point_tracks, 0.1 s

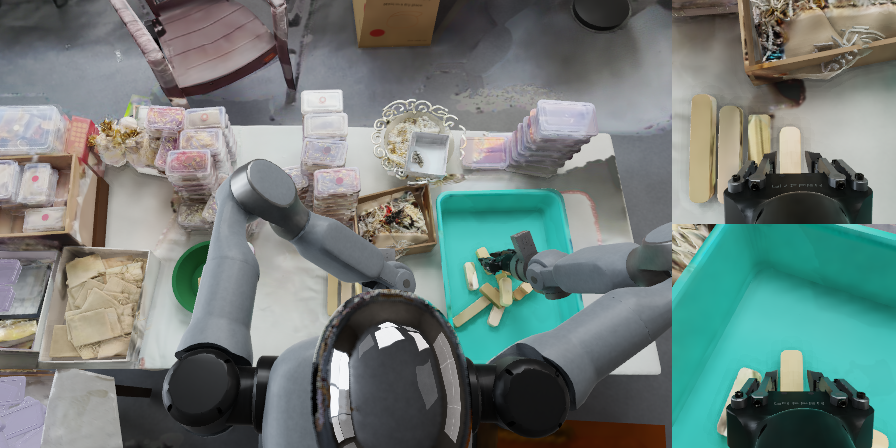R 421 93 1366, -18 -5 98, 92 -36 15, 35. L 108 185 1313, -2 19 98, 100 2 2, 35. Camera 1329, 1 -35 -94
0: (508.5, 262.5, 1.248)
1: (477.3, 260.8, 1.362)
2: (494.5, 253.6, 1.370)
10: (381.2, 290.1, 1.195)
11: (386.3, 292.7, 1.313)
12: (366.0, 292.3, 1.312)

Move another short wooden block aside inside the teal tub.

0: (508.5, 262.4, 1.249)
1: (476.5, 261.1, 1.362)
2: (495.7, 253.0, 1.371)
10: (379.8, 287.7, 1.163)
11: (384.8, 290.6, 1.281)
12: (364.4, 290.3, 1.280)
